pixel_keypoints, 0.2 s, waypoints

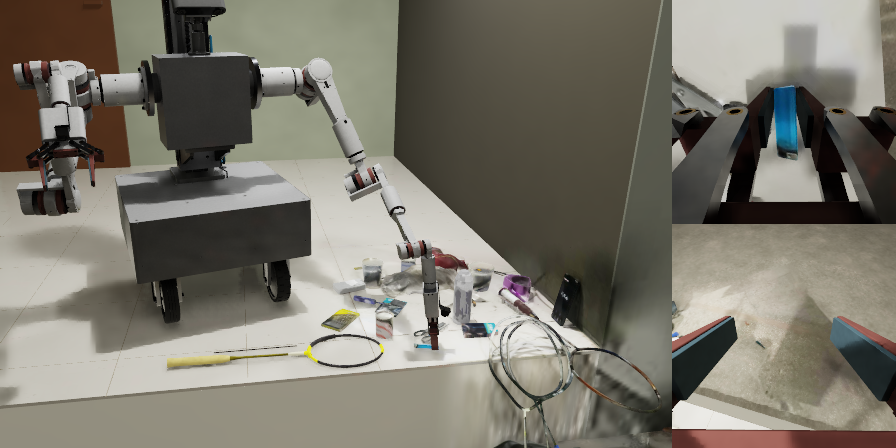R -529 -74 1173, 30 84 -45, -92 13 -37, 78. L 302 363 1808, 12 94 32, -14 34 -93, 20. Base. Camera 977, 0 -94 -34

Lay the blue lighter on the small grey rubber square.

R231375500262441500209448500 L594624499597679503597673495
